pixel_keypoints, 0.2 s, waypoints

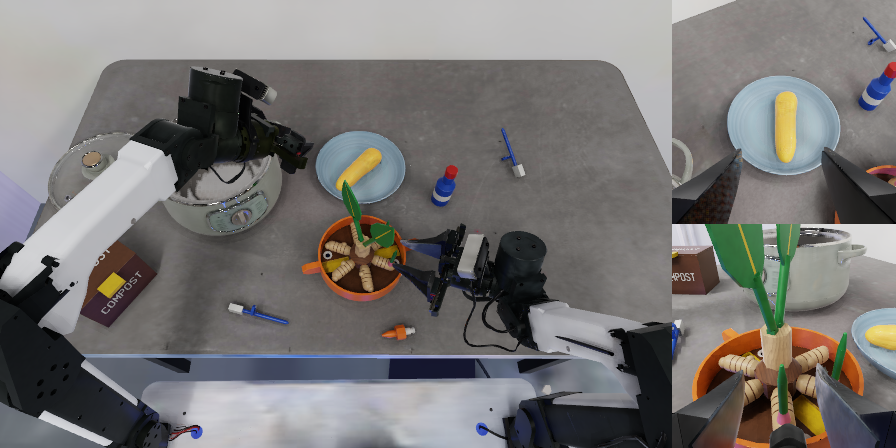R 115 54 682, -89 -24 39, 41 -77 48, 43. L -65 -140 659, 57 -20 79, 75 52 -41, 50. Camera 739, 0 -47 -88

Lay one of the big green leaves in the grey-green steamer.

R628562519553565512561523508 L400398500477388471445361483
